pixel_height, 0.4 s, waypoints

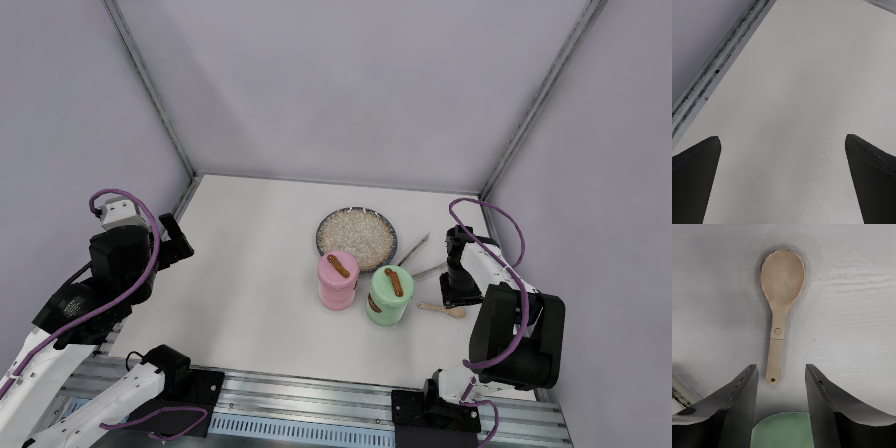R 324 759 343, 34 94 -6, -10 -3 -99, 35. L -375 537 372, -33 32 89, 92 -7 37, 89. Camera 834, 1 78 62, 100 -2 0

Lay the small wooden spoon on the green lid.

R445310013503512499501 L159242297500500500500
